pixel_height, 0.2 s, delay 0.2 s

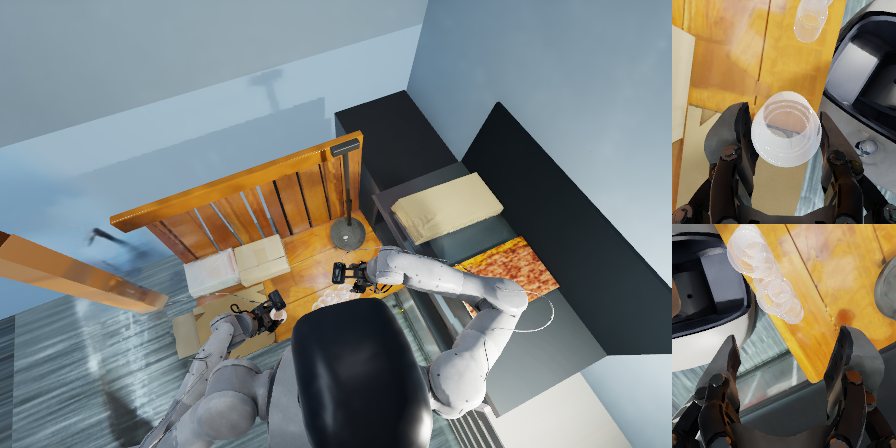R 53 1066 270, -42 91 5, 11 0 99, 75. L -227 1153 164, 46 82 33, 58 1 -82, 51. Camera 1359, -1 91 42, 100 1 0

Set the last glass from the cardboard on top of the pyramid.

R358277316500500500501 L289309233499515499460
